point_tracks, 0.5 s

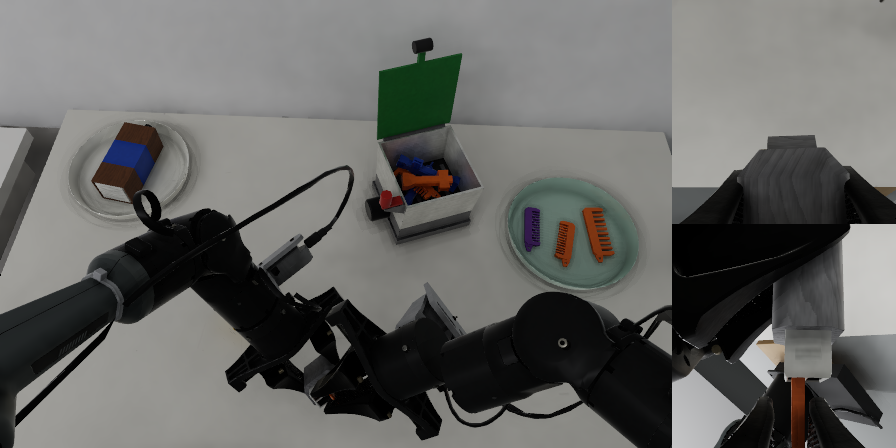R -5 164 512, -71 47 52, 61 79 12, 18. L -17 166 593, 51 67 54, 79 -62 2, 39. Camera 688, 0 -51 -86
0: (431.7, 351.5, 0.449)
1: (319.2, 379.5, 0.510)
2: (343.0, 408.9, 0.514)
10: (257.7, 310.8, 0.528)
11: (341.8, 356.9, 0.594)
12: (300.1, 389.7, 0.593)

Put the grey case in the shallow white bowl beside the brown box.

0: (486.7, 331.8, 0.421)
1: (363.9, 356.3, 0.490)
2: (391.2, 390.4, 0.495)
10: (257.6, 310.8, 0.528)
11: (328.0, 367.6, 0.593)
12: (313.8, 378.8, 0.593)
